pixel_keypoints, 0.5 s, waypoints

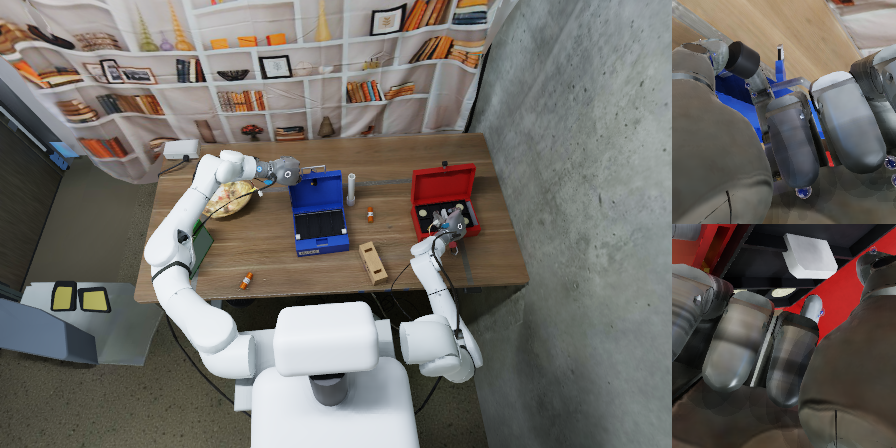R 409 -43 1432, -7 -21 97, -99 11 -5, 36, tips -57 -137 236, -55 -181 235, -27 -142 136, -6 -143 132, 16 -145 129. L -173 -179 1369, -9 -27 96, 99 -13 6, 13, tips -45 158 223, -45 181 225, -21 153 127, 0 156 123, 20 157 118. Camera 1345, -1 -47 -88

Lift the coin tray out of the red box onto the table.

R620493513616482512600484512t500500500i500500500m500500500 L452434500455426500450427500t500500500i500499500
